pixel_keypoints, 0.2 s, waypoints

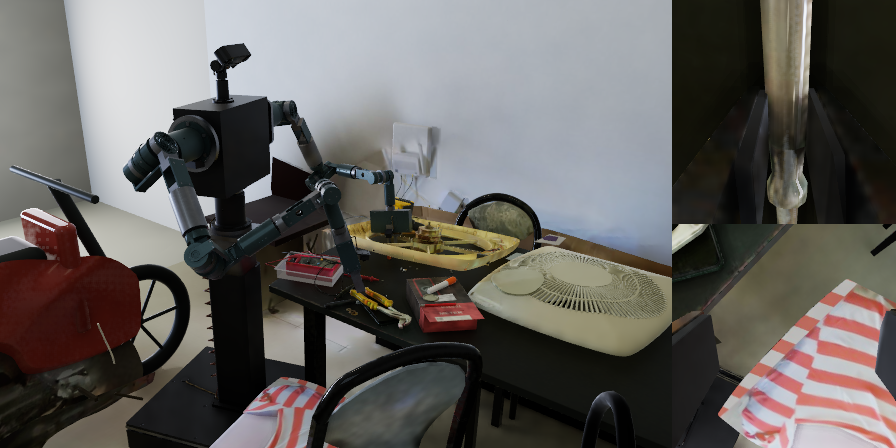R 60 157 1633, 32 88 35, 10 34 -93, 59. L 217 99 2297, 7 99 15, -93 1 37, 13. Camera 897, 0 -94 -34

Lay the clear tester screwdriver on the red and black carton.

R508529500520578498524595502 L555493500554539499559539501
